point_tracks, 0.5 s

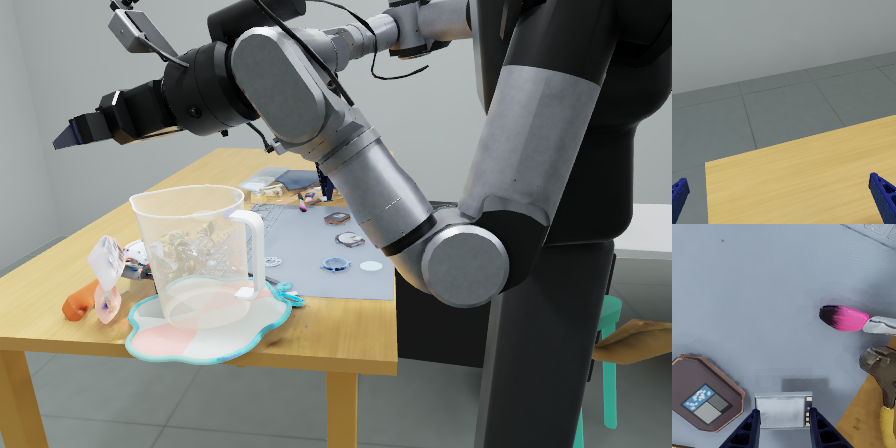R -21 -64 1051, 0 94 34, -30 -32 90, 29. L -297 -109 610, -90 14 42, 36 -30 88, 103. Camera 346, 0 -94 -34
0: (325.6, 137.7, 1.010)
1: (329.4, 197.3, 1.029)
2: (322.8, 191.1, 1.072)
10: (169.4, 113.1, 0.560)
11: (132.2, 129.1, 0.665)
12: (52.6, 143.6, 0.556)

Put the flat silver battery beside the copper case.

0: (325.7, 150.7, 1.029)
1: (329.9, 209.8, 1.042)
2: (322.6, 201.6, 1.098)
